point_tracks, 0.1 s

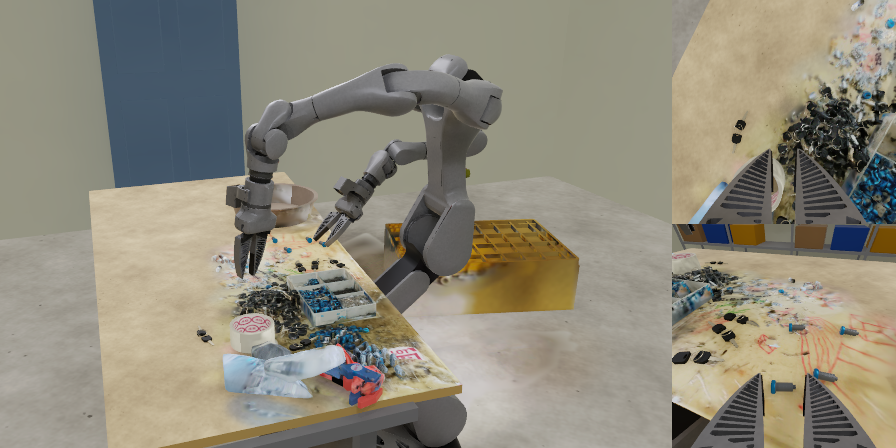R -43 51 2153, -61 76 -21, -60 -27 75, 54. L -223 117 1633, -17 93 32, 66 -13 74, 29. Camera 808, 0 -94 -34
0: (345.0, 211.7, 2.179)
1: (329.6, 242.6, 2.125)
2: (316.5, 236.2, 2.181)
10: (253.0, 226.0, 1.595)
11: (254.0, 268.9, 1.652)
12: (239.1, 272.6, 1.615)

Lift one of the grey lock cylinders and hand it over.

0: (345.1, 211.7, 2.179)
1: (329.6, 242.6, 2.125)
2: (316.6, 236.2, 2.181)
10: (262.2, 209.7, 1.602)
11: (266.3, 250.0, 1.671)
12: (252.5, 256.1, 1.633)
